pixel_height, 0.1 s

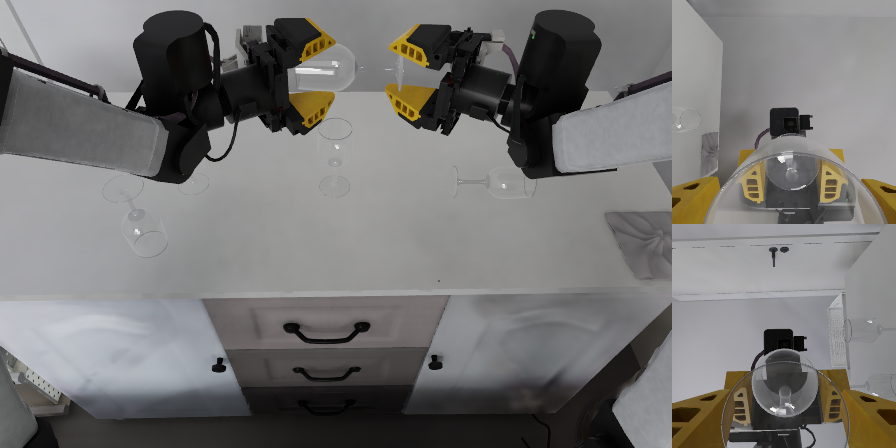R 80 334 520, -87 2 48, 1 100 -4, 53. L -11 335 517, 87 2 50, 2 -100 2, 70. Camera 602, 1 78 63, 100 -1 0

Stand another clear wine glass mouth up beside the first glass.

R398069268500500500495 L325070266500500500495
